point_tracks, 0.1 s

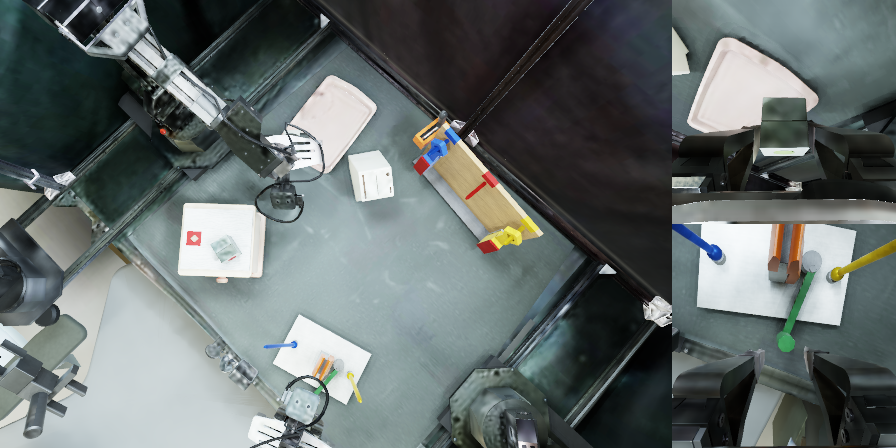R -63 377 756, 18 -9 98, 93 33 -14, 34. L -93 -179 822, 8 -32 95, -100 1 9, 37. Camera 885, 0 -14 -99
0: (285.6, 453.2, 0.638)
1: (292.2, 406.8, 0.760)
2: (316.8, 417.7, 0.752)
10: (281.2, 148.9, 0.708)
11: (280.2, 142.3, 0.824)
12: (306.2, 141.5, 0.819)

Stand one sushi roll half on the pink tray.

0: (285.6, 453.2, 0.638)
1: (292.1, 406.8, 0.760)
2: (316.8, 417.7, 0.752)
10: (297.5, 149.5, 0.733)
11: (295.0, 133.3, 0.840)
12: (318.1, 134.3, 0.837)
